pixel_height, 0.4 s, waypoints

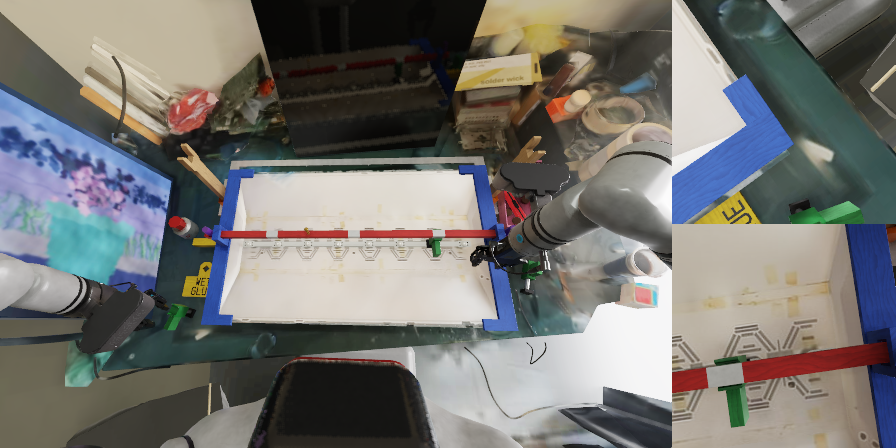R 282 593 127, -1 100 -3, 99 0 -14, 40. L -436 612 26, -3 100 -8, -60 -9 -80, 36. Camera 750, -6 94 35, 100 6 0

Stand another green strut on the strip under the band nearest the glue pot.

R539292138503518499501 L152319137502442505499
